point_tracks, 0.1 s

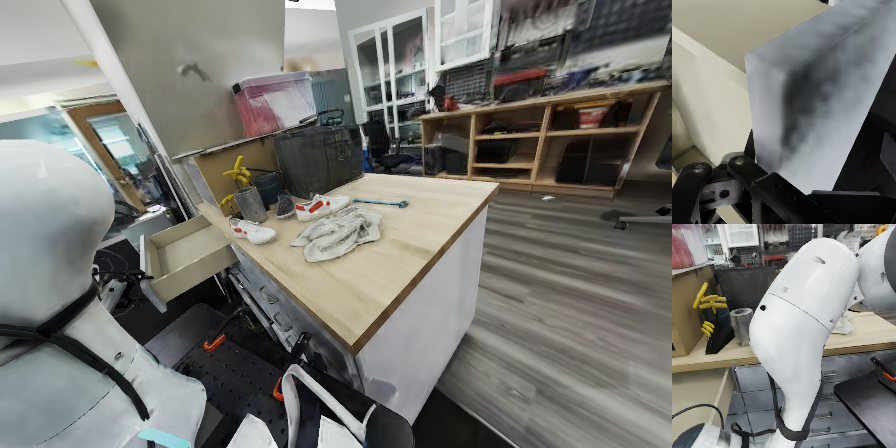R -789 267 902, 28 20 94, -40 91 -8, 87. Camera 379, -22 -86 -47
0: (112.1, 290.0, 0.789)
1: (153.9, 275.7, 0.906)
2: (142.0, 299.7, 0.898)

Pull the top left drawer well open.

0: (97.8, 300.7, 0.763)
1: (143.6, 285.5, 0.878)
2: (130.5, 310.4, 0.868)
